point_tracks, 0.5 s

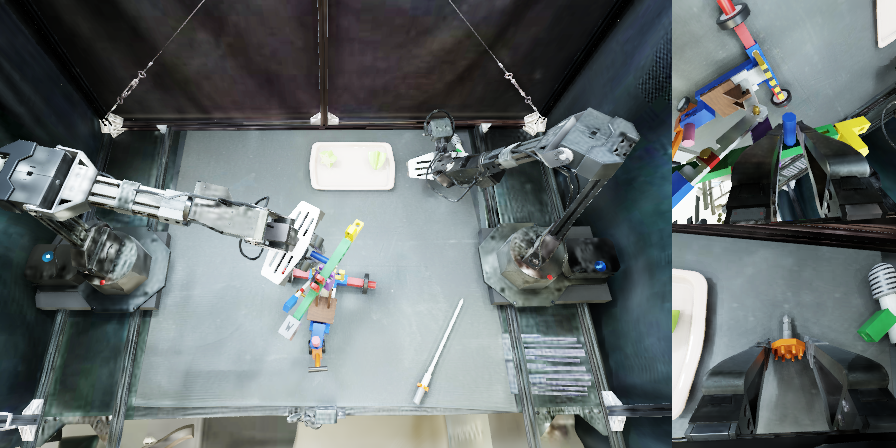R 242 -164 1131, -10 -27 96, 99 -12 7, 29. L -36 64 832, 35 25 90, 48 -88 6, 12. Camera 974, 2 -41 -91
0: (441.0, 169.5, 1.016)
1: (416.9, 164.0, 1.129)
2: (434.8, 162.0, 1.133)
10: (291.0, 243.7, 0.723)
11: (321.7, 249.5, 0.833)
12: (314.0, 263.6, 0.831)

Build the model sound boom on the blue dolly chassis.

0: (443.4, 164.7, 0.996)
1: (424.1, 158.9, 1.110)
2: (431.5, 158.1, 1.111)
10: (291.1, 243.7, 0.723)
11: (320.3, 252.1, 0.832)
12: (315.5, 261.0, 0.831)
